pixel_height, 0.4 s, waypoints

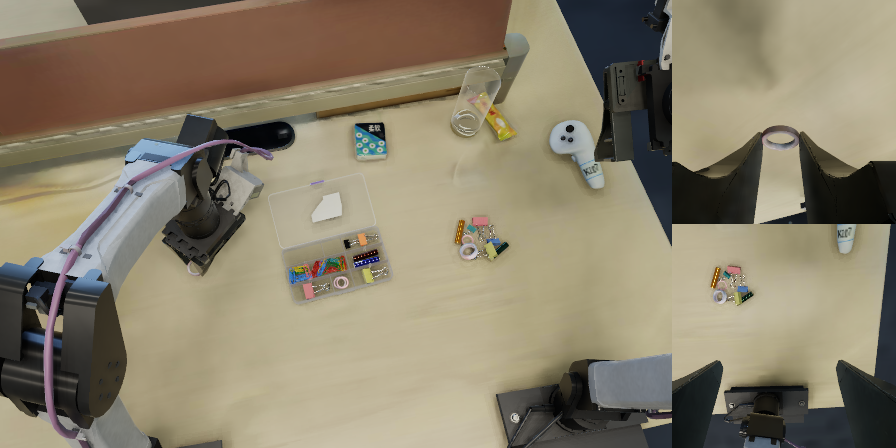R 355 551 328, -6 90 44, 99 0 13, 87. L -215 797 266, 0 100 -2, 82 -1 -57, 27. Camera 868, 0 92 38, 100 0 0

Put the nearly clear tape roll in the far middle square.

R637145317500500500500 L266245076518450493490
